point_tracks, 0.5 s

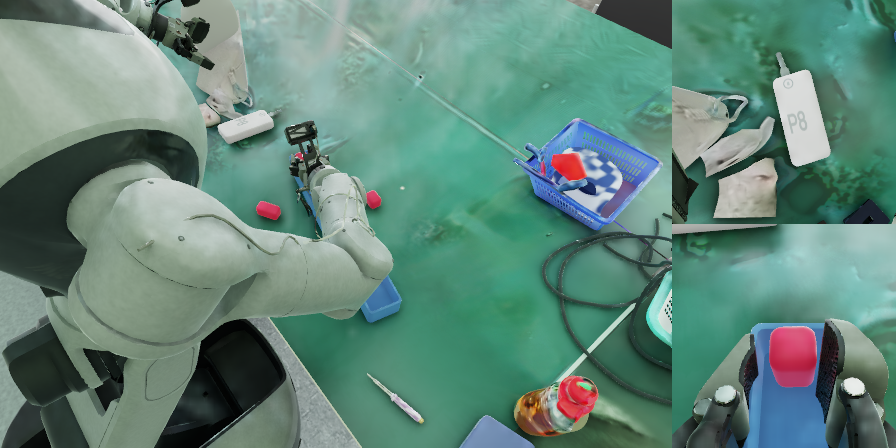R -88 -174 1082, -39 -50 77, 91 -33 25, 37. L -300 -418 1030, 78 17 61, 26 79 -56, 121. Camera 847, 0 -58 -82
0: (318.5, 175.1, 0.989)
1: (291.0, 159.0, 1.075)
2: (311.8, 152.4, 1.089)
10: (161.2, 28.9, 0.957)
11: (215.2, 68.1, 0.991)
12: (209.2, 35.3, 1.069)

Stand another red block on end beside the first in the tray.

0: (317.9, 171.5, 0.927)
1: (289.0, 162.4, 1.020)
2: (311.1, 159.5, 1.040)
